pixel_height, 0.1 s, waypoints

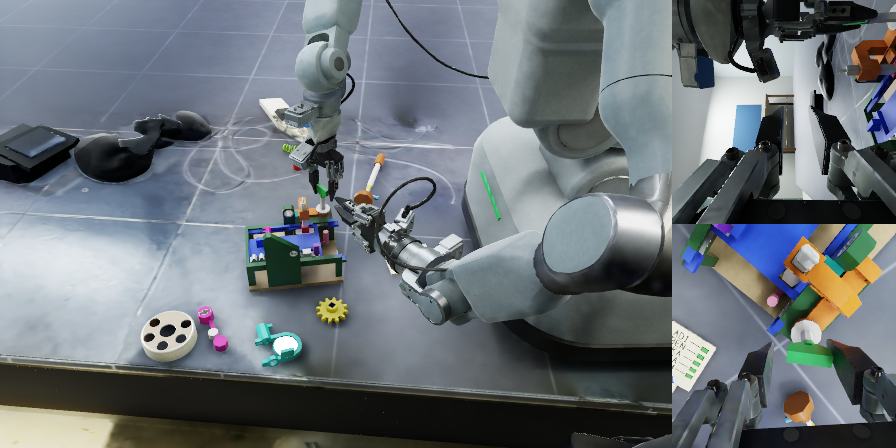R -28 735 956, 0 100 -3, -78 2 63, 45. L 5 646 806, -63 1 78, 0 100 0, 20. Camera 873, 0 65 76, 100 0 0

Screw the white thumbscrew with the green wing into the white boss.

R323191140502404502501 L339205227500500500499
